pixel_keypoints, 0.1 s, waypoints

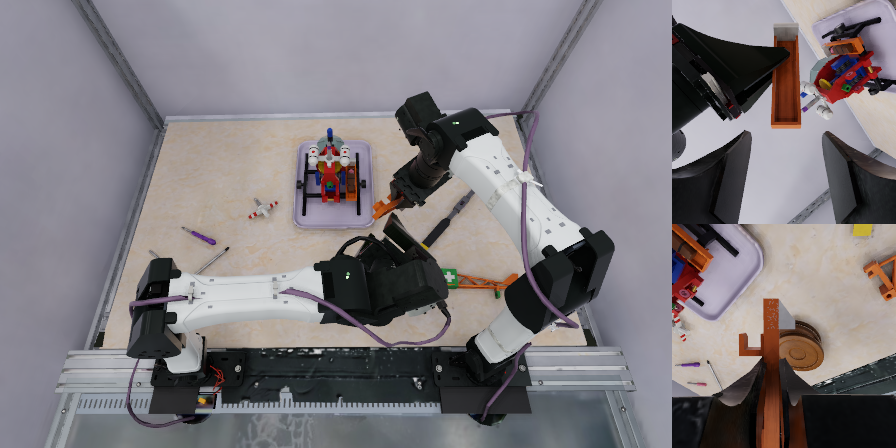R 132 -49 760, -4 24 97, 63 76 -16, 11. L 90 12 672, 33 -45 83, -57 60 55, 59. Camera 855, -2 -49 -87

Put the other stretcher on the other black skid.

R577434500560460499567470501 L531554516534523515562482511
